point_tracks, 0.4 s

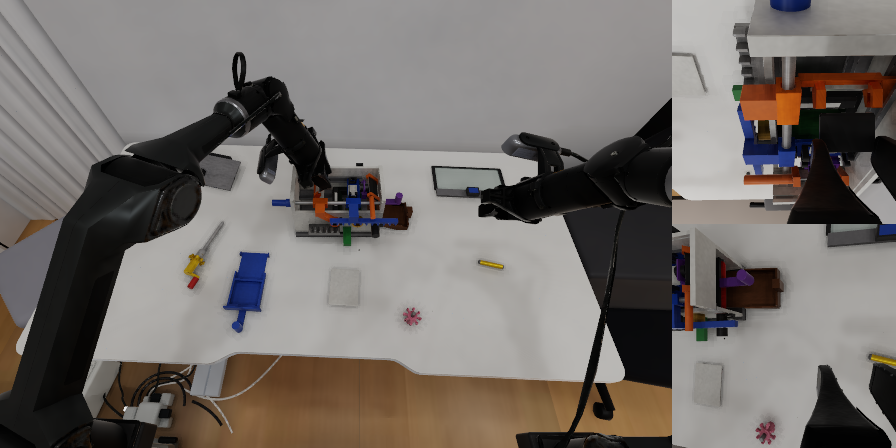R 280 -23 587, -24 16 96, 97 13 22, 29. L -25 -99 705, 43 49 76, 1 -84 54, 35. Camera 684, 0 -54 -84
0: (551.9, 194.5, 0.472)
1: (481.3, 209.0, 0.581)
2: (505.0, 212.9, 0.592)
10: (294.8, 139.3, 0.614)
11: (324.8, 168.2, 0.720)
12: (324.0, 187.7, 0.690)

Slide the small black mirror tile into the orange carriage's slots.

0: (551.9, 194.4, 0.472)
1: (481.6, 209.1, 0.581)
2: (504.7, 212.8, 0.592)
10: (293.1, 141.6, 0.620)
11: (322.9, 175.7, 0.716)
12: (322.5, 182.9, 0.705)
